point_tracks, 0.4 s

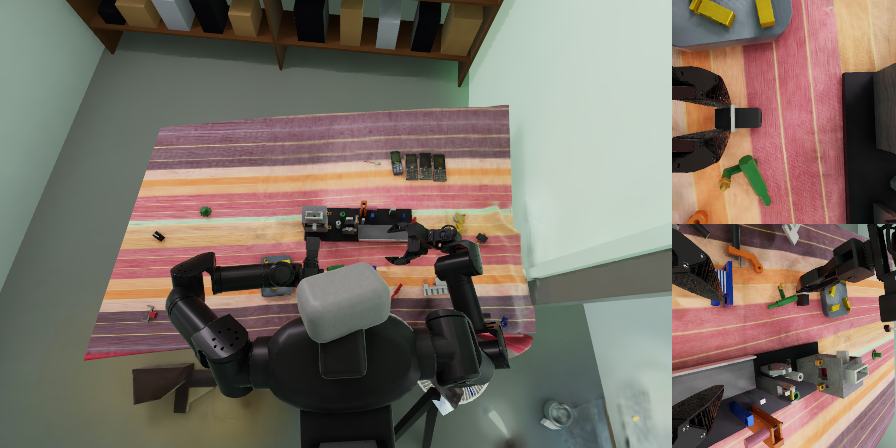R 181 77 1196, -71 12 70, 13 -95 29, 92. L -78 205 1262, 3 17 98, 100 5 -4, 23. Camera 1286, -2 -30 -96
0: (413.5, 242.5, 1.112)
1: (383.7, 260.0, 1.179)
2: (386.4, 230.4, 1.212)
10: (312.8, 276.4, 1.144)
11: (321.3, 277.2, 1.261)
12: (310.4, 276.6, 1.263)

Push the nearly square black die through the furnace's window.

10: (312.0, 275.7, 1.127)
11: (317.6, 276.4, 1.245)
12: (312.4, 276.1, 1.245)
